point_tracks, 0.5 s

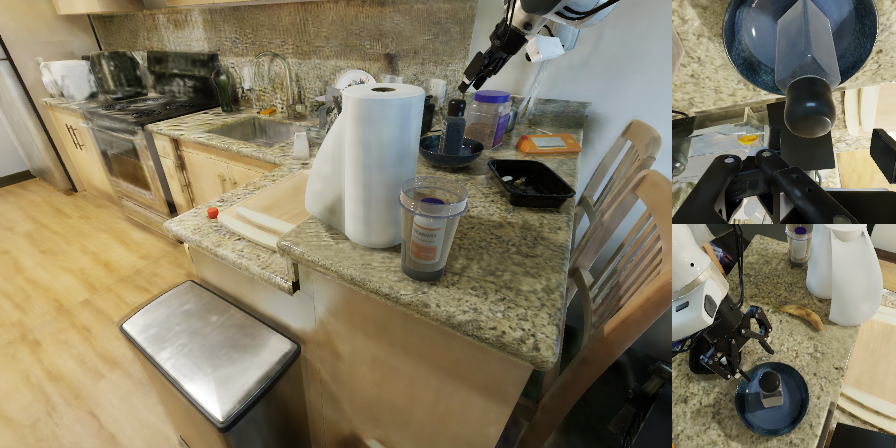R 351 -358 851, -34 51 79, -75 36 -56, 69. Camera 377, -2 -85 -53
0: (503.5, 44.4, 0.756)
1: (478.0, 85.8, 0.876)
2: (460.3, 89.9, 0.826)

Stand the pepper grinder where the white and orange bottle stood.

0: (501.2, 47.1, 0.763)
1: (478.5, 88.7, 0.882)
2: (460.0, 93.3, 0.835)
